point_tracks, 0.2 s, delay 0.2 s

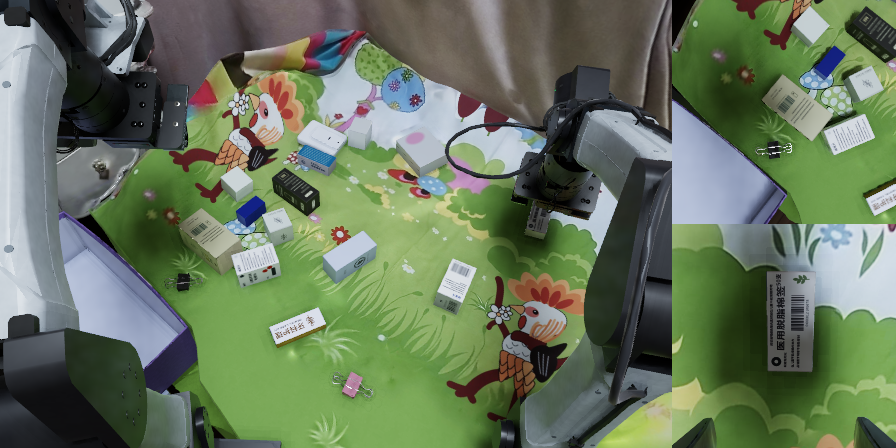R 315 -34 756, 20 27 94, 92 26 -28, 57. L -219 -96 551, 0 17 99, 100 3 0, 98. Camera 698, 0 -60 -80
0: (564.2, 172.1, 0.643)
1: (520.3, 195.2, 0.766)
2: (573.5, 208.1, 0.745)
10: (81.3, 88.4, 0.432)
11: (189.6, 137.4, 0.551)
12: (81.3, 134.6, 0.551)

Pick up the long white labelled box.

0: (560.3, 176.8, 0.656)
1: (520.1, 198.5, 0.780)
2: (572.0, 211.4, 0.757)
